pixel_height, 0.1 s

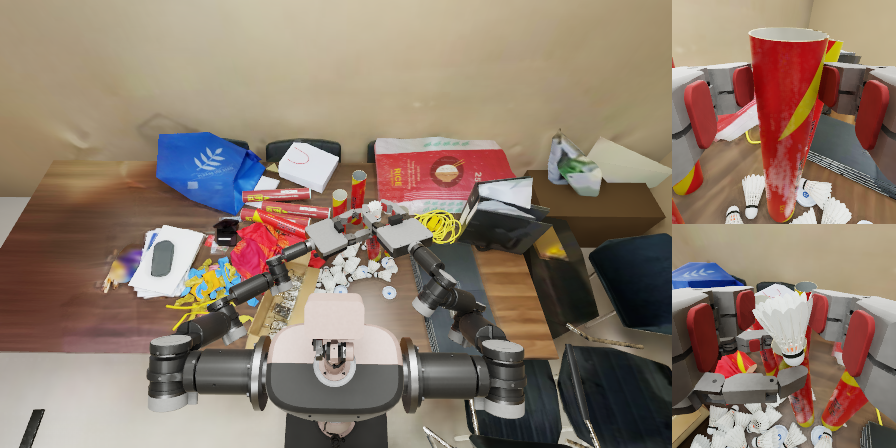R 134 1031 744, -38 38 84, 93 12 36, 51. L 138 1167 782, 86 12 50, 51 -11 -85, 58. Camera 1462, 0 84 55, 100 0 0

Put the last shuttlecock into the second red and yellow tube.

R367201433524499505499 L371219295500500500499
